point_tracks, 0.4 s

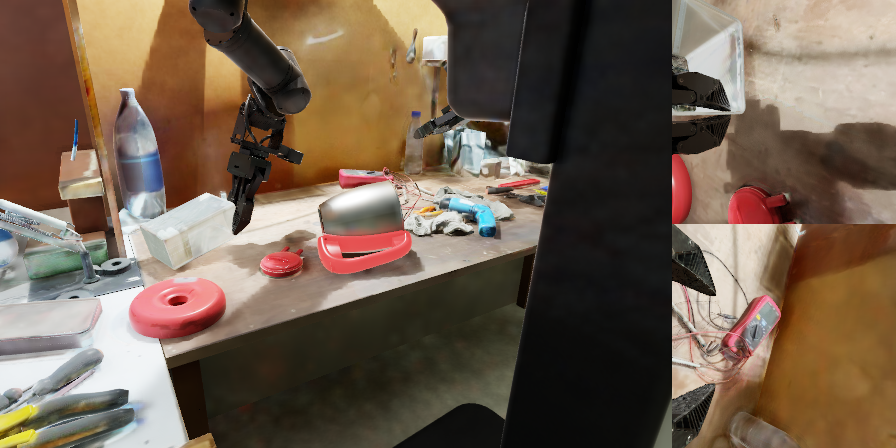R 239 -243 1271, -62 36 70, 65 -27 71, 95. L -222 12 955, -26 96 10, 70 26 -66, 4. Camera 410, 0 -93 -37
0: (452.2, 117.9, 1.187)
1: (408.2, 142.4, 1.230)
2: (428.8, 137.2, 1.312)
10: (247.0, 175.9, 0.943)
11: (236.7, 231.1, 0.947)
12: (230.6, 228.1, 0.963)

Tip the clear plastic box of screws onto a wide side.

10: (253.0, 185.4, 0.957)
11: (237.5, 238.7, 0.953)
12: (232.5, 236.1, 0.966)
